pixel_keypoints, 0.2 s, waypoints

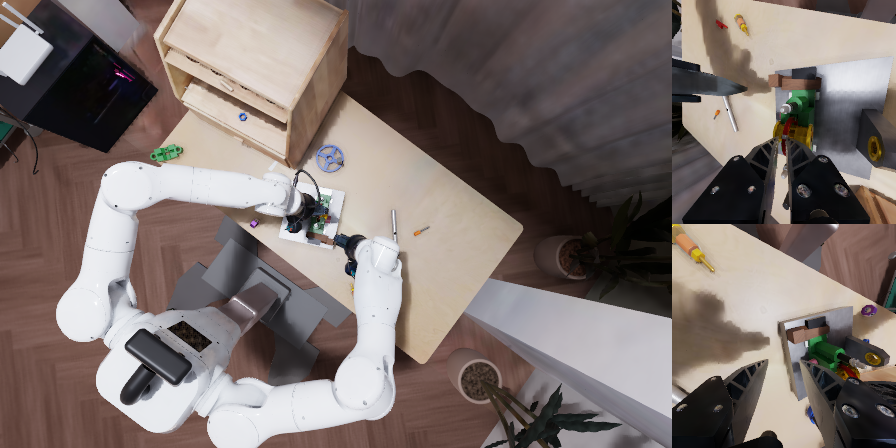R 34 53 1170, -30 -11 95, -86 -40 -32, 40. L -57 -41 1149, 40 13 91, -89 -17 42, 7. Camera 1280, 0 -5 -100

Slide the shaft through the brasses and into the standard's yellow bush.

R526537501521536502505519500 L464470500479480499485482502
